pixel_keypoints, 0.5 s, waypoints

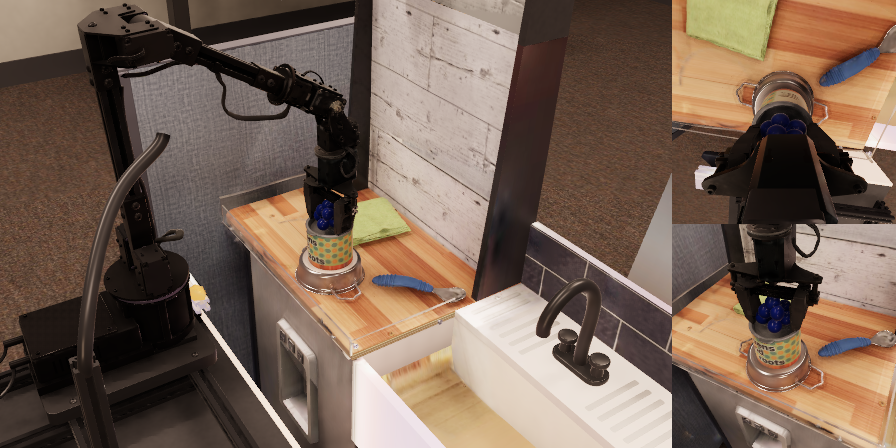R -9 -12 997, -1 84 55, 66 42 -63, 44. Camera 630, 0 -84 -54

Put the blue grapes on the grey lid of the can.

R494367502476471504510503500
